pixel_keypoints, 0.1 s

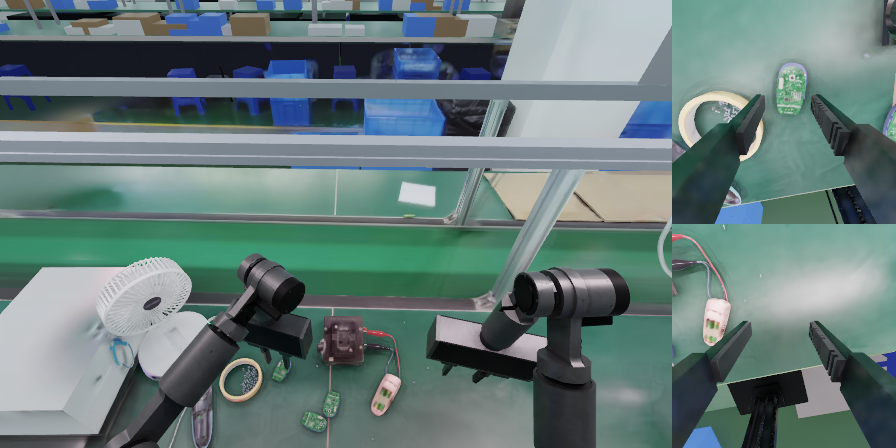R 234 281 598, 3 65 76, 97 16 -18, 49. L -129 305 708, 1 76 66, 96 19 -22, 38. Base. Camera 742, 0 -76 -65

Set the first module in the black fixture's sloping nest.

R627692508593722503627734503 L426661468446706479424702466 B500500499
